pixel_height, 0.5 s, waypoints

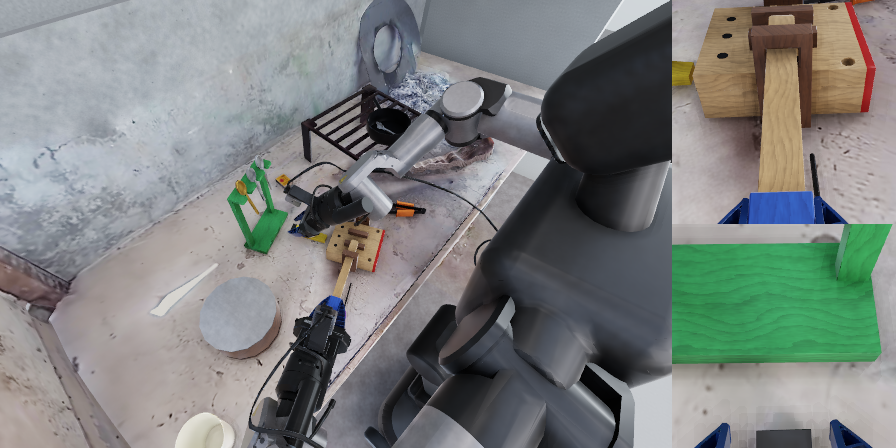R -118 716 494, -66 72 21, 31 1 95, 42. L -4 681 247, 29 33 90, 95 0 -31, 26. Camera 750, 0 82 57, 100 0 0

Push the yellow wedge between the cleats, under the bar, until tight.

R296229015500500500499 L337293070500500500475
